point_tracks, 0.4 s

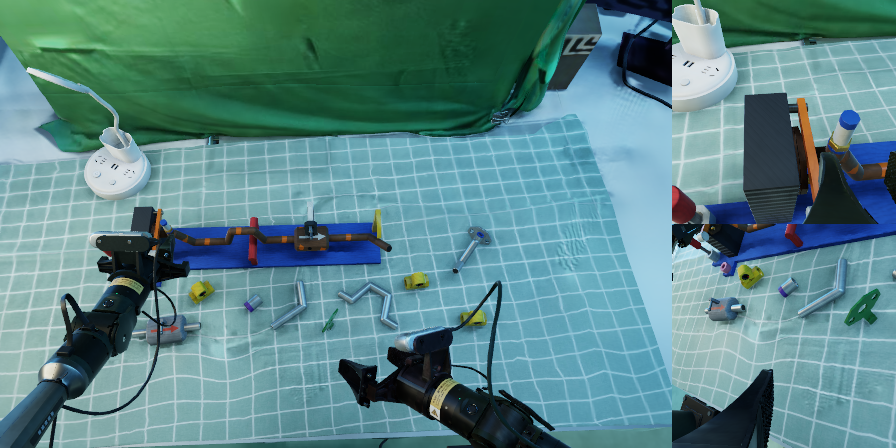R 55 212 719, -65 -17 74, 75 1 66, 100. L -312 31 826, 4 -54 84, 100 6 -1, 32. Camera 902, 2 -43 -90
0: (433.8, 395.6, 0.630)
1: (342.5, 368.8, 0.680)
2: (397.3, 354.7, 0.759)
10: (131.7, 285.9, 0.725)
11: (174.0, 242.6, 0.826)
12: (145.2, 240.9, 0.827)

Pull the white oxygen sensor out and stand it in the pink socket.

0: (433.8, 395.6, 0.630)
1: (342.4, 368.8, 0.680)
2: (397.3, 354.6, 0.759)
10: (130.0, 283.9, 0.724)
11: (171.8, 238.9, 0.822)
12: (143.4, 237.0, 0.823)
